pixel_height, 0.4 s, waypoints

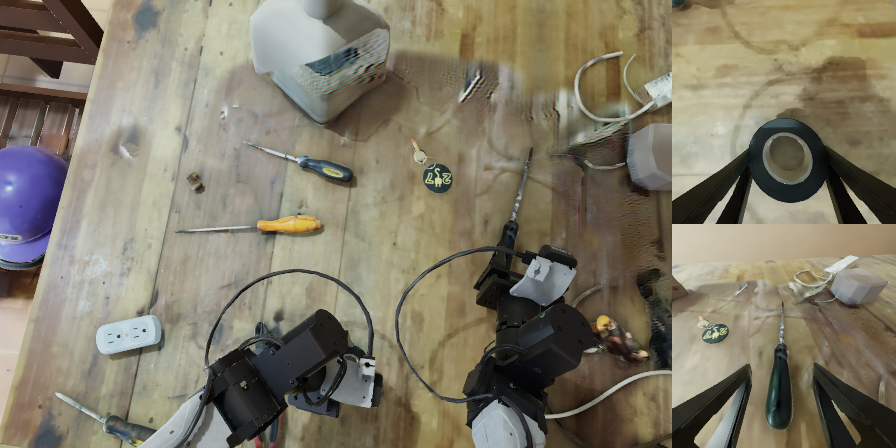R 307 666 93, 30 47 83, 95 -4 -32, 63. L 39 712 -73, 56 83 -6, -12 1 -99, 70. Camera 744, 4 98 21, 100 -4 0

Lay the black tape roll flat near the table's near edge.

R520257077500500500501 L347374019498503497484
